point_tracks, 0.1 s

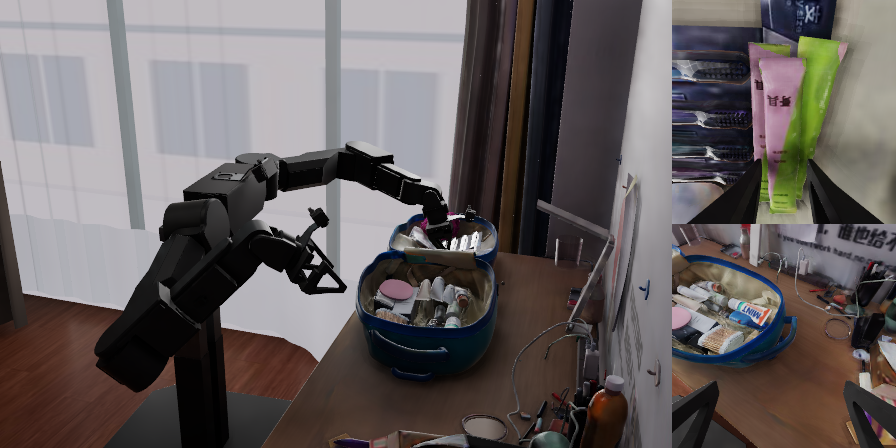R -5 102 1351, 82 43 38, 25 33 -91, 99. L 312 78 1987, 28 94 22, -20 28 -94, 34. Base. Camera 827, 0 -94 -34
0: (280.8, 250.6, 1.306)
1: (326.4, 264.9, 1.405)
2: (341.4, 289.4, 1.296)
10: (435.6, 211.6, 1.961)
11: (445.5, 254.4, 1.962)
12: (446.5, 248.4, 2.013)
base: (0.000, 0.000, 0.000)

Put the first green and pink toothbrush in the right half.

0: (280.8, 250.6, 1.306)
1: (326.4, 264.9, 1.405)
2: (341.5, 289.3, 1.296)
10: (436.1, 212.8, 1.962)
11: (446.1, 255.5, 1.962)
12: (447.2, 249.5, 2.013)
